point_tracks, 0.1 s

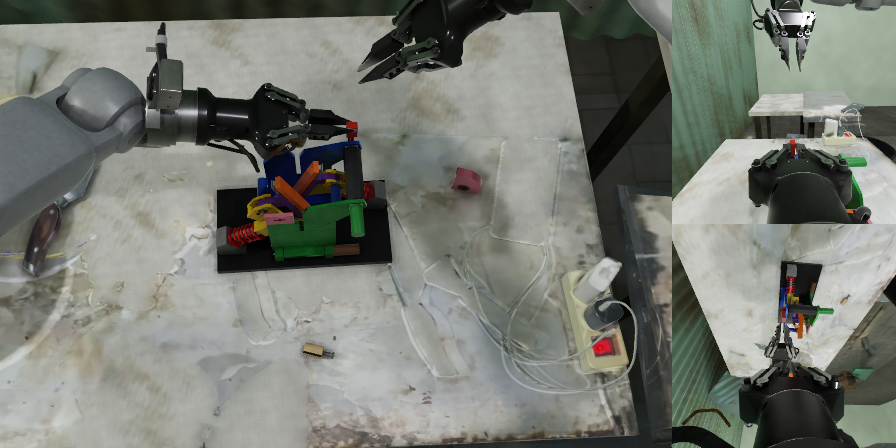R 33 -165 768, -68 33 65, 15 93 -32, 14. L 15 -122 889, 97 3 25, 6 94 -34, 9. Camera 996, 0 -35 -94
0: (453.1, 14.5, 0.690)
1: (363.4, 59.3, 0.773)
2: (368.4, 86.0, 0.762)
10: (253.2, 120.4, 0.858)
11: (348.9, 136.9, 0.884)
12: (347.4, 116.7, 0.893)

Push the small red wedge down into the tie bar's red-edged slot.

0: (453.0, 14.5, 0.690)
1: (363.5, 59.8, 0.773)
2: (368.4, 85.6, 0.763)
10: (252.8, 122.0, 0.862)
11: (347.9, 135.5, 0.889)
12: (346.9, 121.4, 0.895)
